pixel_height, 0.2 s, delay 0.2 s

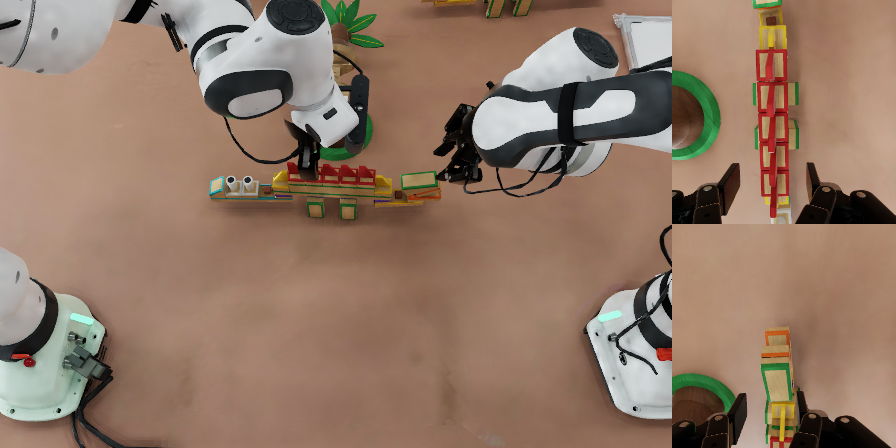R 169 881 494, -40 92 4, -1 4 -100, 46. L -55 871 498, 1 100 -2, -8 -2 -100, 59. Camera 1048, -2 92 40, 100 2 0

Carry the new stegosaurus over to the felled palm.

R440164166500500500499 L327158185502500501499
